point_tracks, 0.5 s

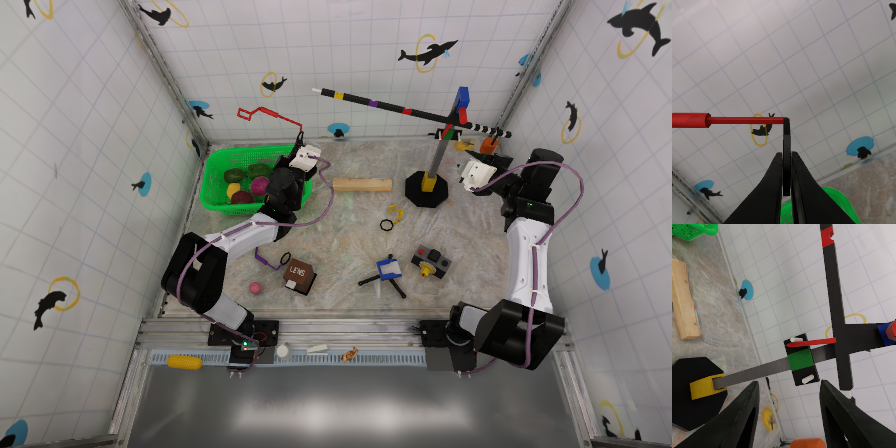R 326 -160 790, -48 -59 65, 29 -81 -52, 36. L -102 -222 864, 8 -92 39, 87 25 42, 4. Camera 945, -4 -50 -87
0: (505.7, 184.2, 0.712)
1: (460.4, 170.2, 0.804)
2: (471.6, 149.6, 0.775)
10: (293.3, 181.1, 0.818)
11: (302.8, 144.7, 0.869)
12: (295.0, 141.7, 0.859)

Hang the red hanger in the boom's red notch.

0: (505.8, 184.2, 0.712)
1: (460.5, 170.1, 0.805)
2: (471.7, 149.7, 0.776)
10: (291.0, 175.3, 0.829)
11: (299.6, 141.4, 0.886)
12: (295.0, 137.1, 0.872)
